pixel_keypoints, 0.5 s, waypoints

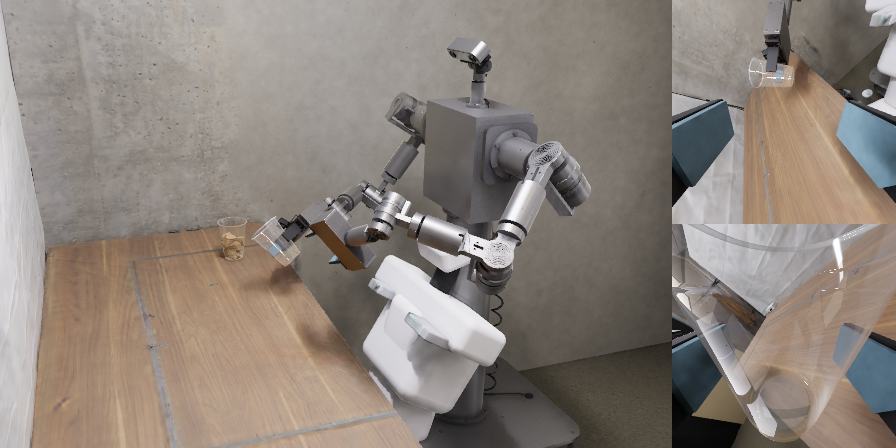R -160 56 1987, -47 45 -76, -54 54 65, 77. L -32 54 1734, -44 14 89, 64 74 21, 82. Camera 890, 0 -94 -34

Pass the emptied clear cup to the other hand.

R472505471457514470457555461 L509524500
